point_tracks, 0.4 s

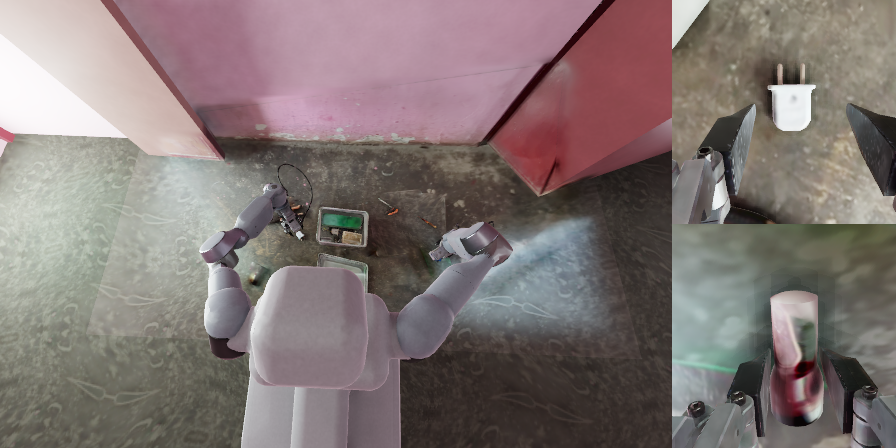R 530 138 1435, 15 21 97, -55 -79 26, 32. L -195 43 1431, 21 55 81, -79 59 -19, 56. Camera 1433, -1 -30 -95
0: (445.5, 248.0, 1.319)
1: (443.6, 255.3, 1.428)
2: (437.0, 246.9, 1.442)
10: (289.4, 219.1, 1.334)
11: (291.5, 236.8, 1.424)
12: (303.7, 228.0, 1.438)

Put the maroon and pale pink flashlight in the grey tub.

0: (443.5, 245.6, 1.280)
1: (439.5, 250.1, 1.394)
2: (436.6, 247.0, 1.399)
10: (289.4, 219.1, 1.334)
11: (291.5, 236.7, 1.424)
12: (303.7, 227.9, 1.438)
